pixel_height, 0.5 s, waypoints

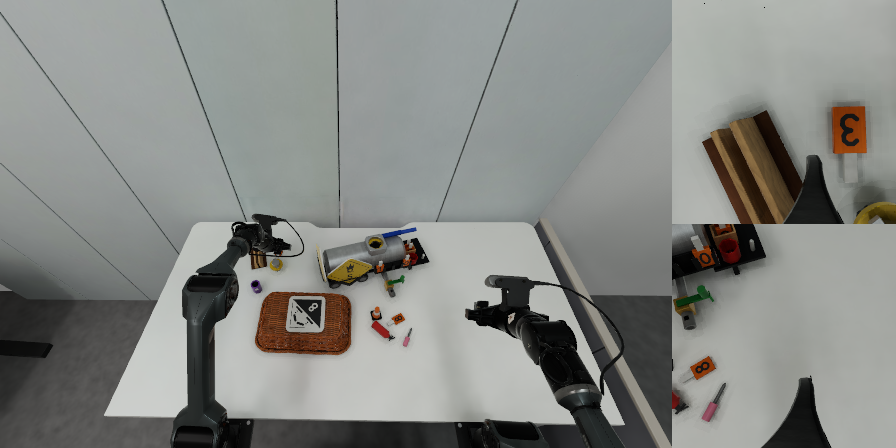R 356 699 308, 5 79 62, 100 0 -8, 60. L -241 896 628, 7 91 40, 98 0 -18, 48. Camera 955, -1 77 63, 100 2 0

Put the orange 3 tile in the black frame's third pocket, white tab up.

L278250014500501499499
